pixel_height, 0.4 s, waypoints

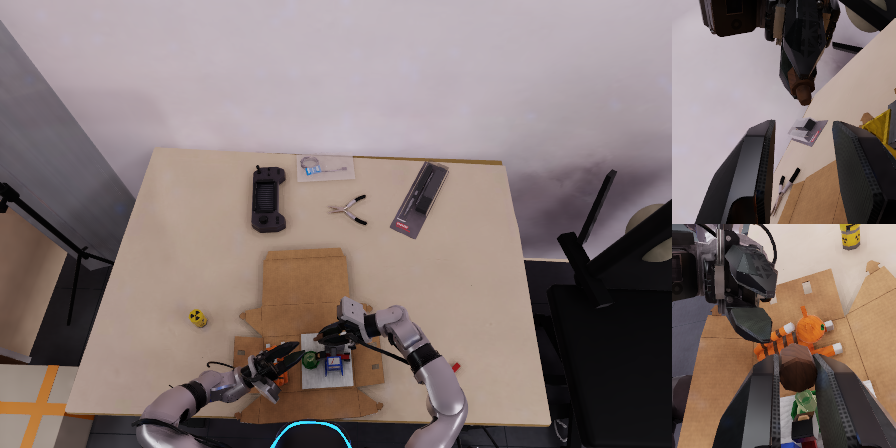R -13 941 232, -93 35 -13, -1 32 95, 17. L -70 955 208, 87 -20 44, 39 83 -40, 28. Camera 1098, 1 87 48, 100 -2 0

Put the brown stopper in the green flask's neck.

R319343131514488465484 L282353128465516507508
